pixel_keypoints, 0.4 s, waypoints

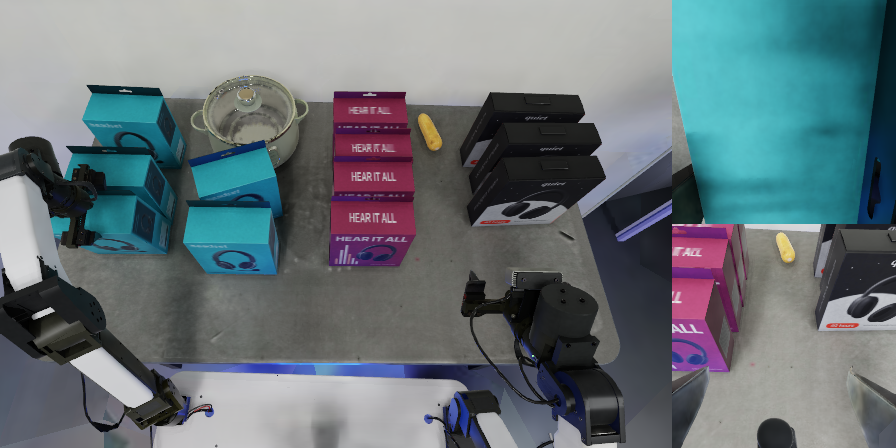R 274 90 669, -2 -44 90, 100 2 3, 88. L -494 -15 838, -1 28 96, 0 -96 28, 79. Camera 945, 4 -44 -90

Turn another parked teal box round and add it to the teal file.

R695650500629579500694580500 L229459495268467489264507504
